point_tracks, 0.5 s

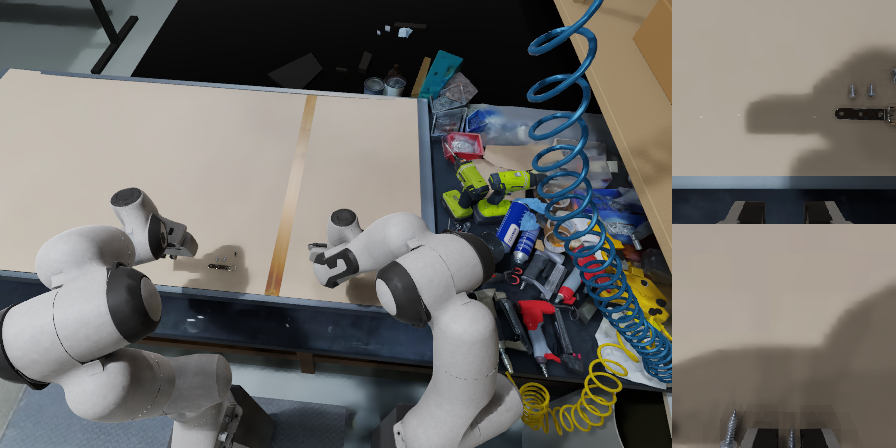R 14 137 1272, -2 55 83, 100 9 -3, 10. L -495 92 1127, -2 55 83, 100 9 -4, 19. Camera 1154, 2 -55 -83
0: (341.3, 247.1, 1.171)
1: (335.6, 264.8, 1.272)
2: (344.7, 265.6, 1.271)
10: (152.4, 233.5, 1.027)
11: (174.4, 255.8, 1.127)
12: (161.5, 254.5, 1.128)

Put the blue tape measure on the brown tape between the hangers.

0: (350.8, 240.6, 1.121)
1: (338.0, 258.1, 1.224)
2: (359.8, 261.9, 1.218)
10: (152.5, 233.5, 1.027)
11: (174.5, 255.8, 1.127)
12: (161.4, 254.5, 1.128)
